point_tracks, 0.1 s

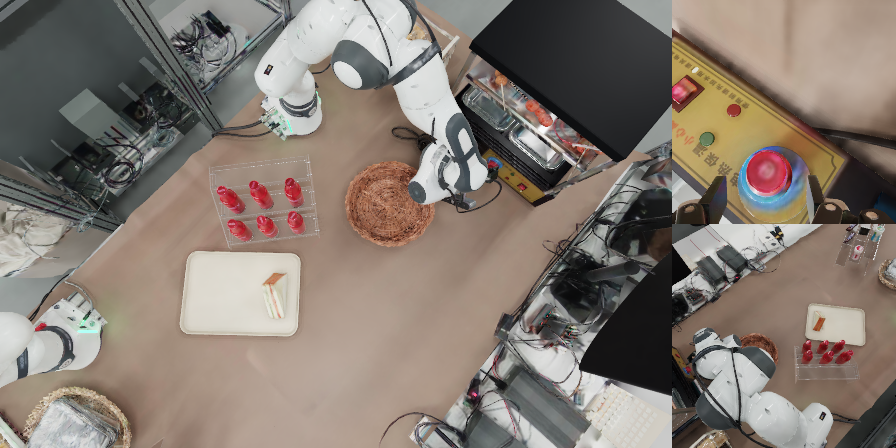R 501 -189 1192, 80 -27 54, -60 -38 70, 55. Camera 1214, 0 -21 -98
0: (465.1, 174.3, 1.128)
1: (497.4, 170.2, 1.166)
2: (477.1, 164.2, 1.219)

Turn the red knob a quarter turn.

0: (469.6, 175.1, 1.143)
1: (501.1, 171.5, 1.182)
2: (481.2, 164.8, 1.233)
